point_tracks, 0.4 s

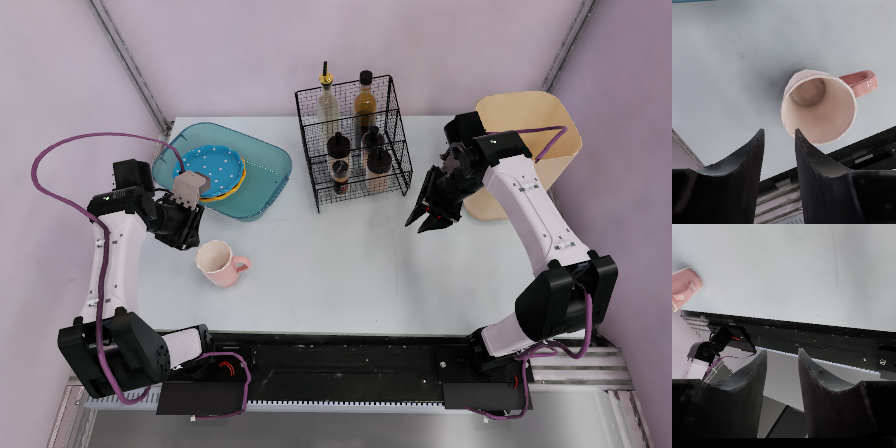R 165 -3 840, -40 35 85, 85 49 20, 26. L -320 30 904, 27 8 96, 87 41 -28, 25. Camera 943, -4 -52 -86
0: (453.9, 199.3, 0.738)
1: (407.1, 216.9, 0.835)
2: (425.3, 228.0, 0.845)
10: (153.4, 234.9, 0.789)
11: (199.2, 241.9, 0.898)
12: (183.4, 233.4, 0.910)

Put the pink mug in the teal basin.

0: (453.8, 199.4, 0.738)
1: (407.1, 217.0, 0.835)
2: (425.2, 228.0, 0.845)
10: (154.7, 234.4, 0.794)
11: (200.9, 242.1, 0.902)
12: (185.2, 233.6, 0.916)
